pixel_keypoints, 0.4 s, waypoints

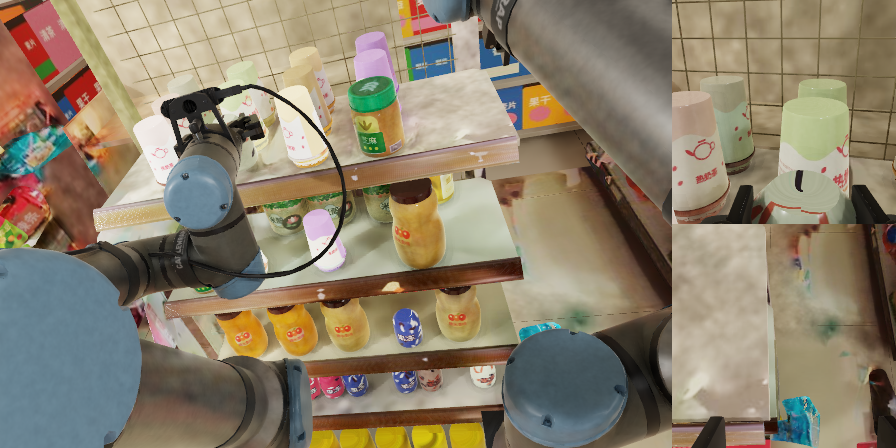R 280 -235 648, 26 35 90, 96 -14 -23, 88. L -190 -170 812, -10 -47 88, 96 -28 -4, 61. Camera 1231, -24 -75 -62

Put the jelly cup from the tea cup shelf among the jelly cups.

L397445324410365325384376323
